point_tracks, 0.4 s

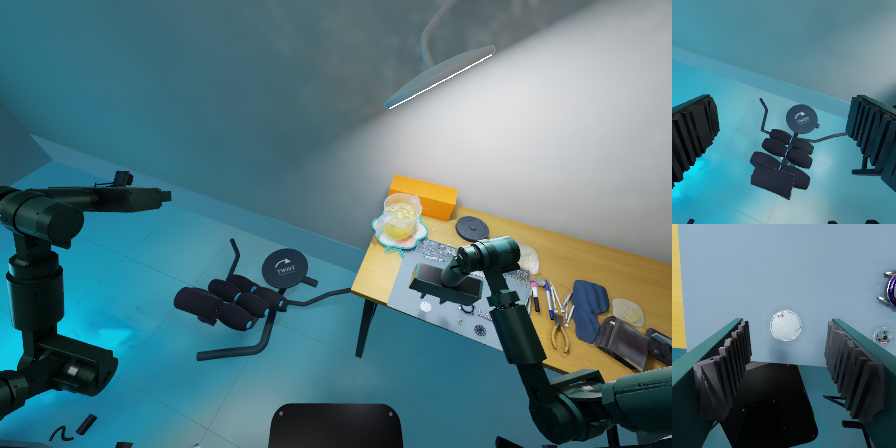R 270 203 816, 6 46 89, 94 26 -21, 45. L -446 -67 692, 2 -14 99, 100 3 -2, 80. Base. Camera 830, 0 -64 -77
0: (443.6, 284.7, 0.709)
1: (420.7, 292.9, 0.822)
2: (444.1, 300.1, 0.809)
10: (108.5, 198.5, 0.573)
11: (169.3, 196.3, 0.691)
12: (127.8, 195.2, 0.693)
base: (0.000, 0.000, 0.000)

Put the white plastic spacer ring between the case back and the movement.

0: (444.0, 283.3, 0.708)
1: (420.8, 291.9, 0.821)
2: (443.9, 298.9, 0.808)
10: (108.6, 198.5, 0.574)
11: (169.4, 196.3, 0.692)
12: (127.9, 195.2, 0.693)
